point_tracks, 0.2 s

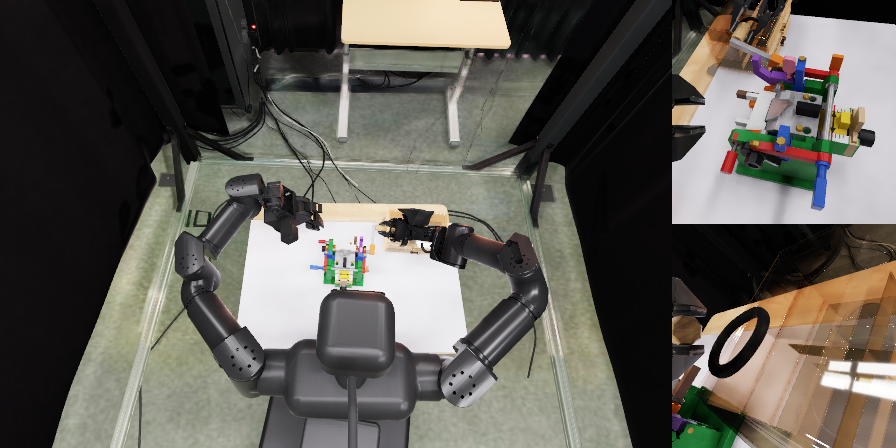R 171 16 1355, -69 -7 72, -6 100 4, 20. L -58 3 1271, 58 40 71, -81 37 46, 15. Camera 1337, 1 -46 -89
0: (410.7, 231.2, 1.268)
1: (383.5, 222.7, 1.354)
2: (382.8, 233.8, 1.356)
10: (295.6, 209.9, 1.186)
11: (314.7, 226.9, 1.280)
12: (323.0, 223.0, 1.263)

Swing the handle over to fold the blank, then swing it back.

0: (409.9, 231.2, 1.273)
1: (382.8, 222.7, 1.359)
2: (382.1, 233.8, 1.361)
10: (295.5, 209.8, 1.187)
11: (314.7, 226.8, 1.280)
12: (322.9, 223.0, 1.264)
